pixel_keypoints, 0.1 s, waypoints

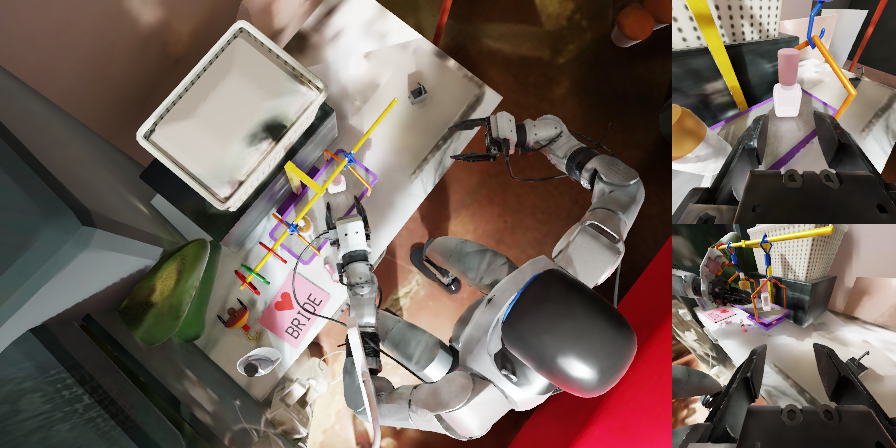R 231 -158 1075, -98 8 17, -6 -99 15, 50. L 13 -39 1080, -20 -89 41, 98 -21 2, 46. Camera 1170, 0 -14 -99

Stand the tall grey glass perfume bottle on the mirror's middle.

R681369500619407499616352500 L520562500524473501491483501
